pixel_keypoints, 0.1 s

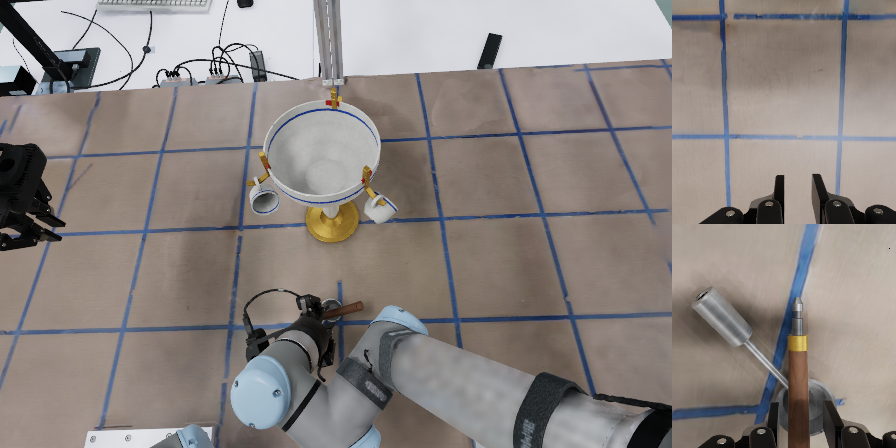R -20 191 760, 24 -6 97, -32 -95 2, 34. L -446 9 584, 6 42 91, 3 91 -42, 22. Camera 814, -5 -42 -91

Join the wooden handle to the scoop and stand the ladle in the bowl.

R476666527496652523489619523 L151451500215529498223488502
